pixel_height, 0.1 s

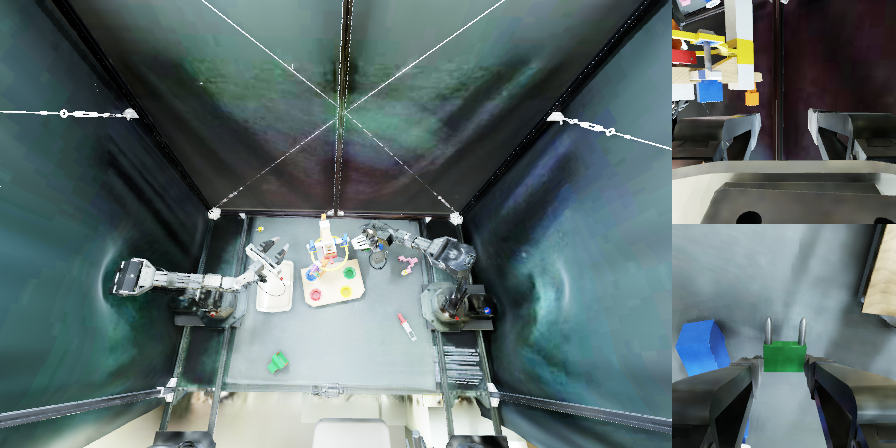R 165 1188 467, 0 100 0, -95 0 -32, 27. L -177 983 402, 59 23 78, -80 0 60, 38. Camera 1240, 2 90 44, 100 -2 0

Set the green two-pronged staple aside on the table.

R370253080500503501473 L283243257500500500501
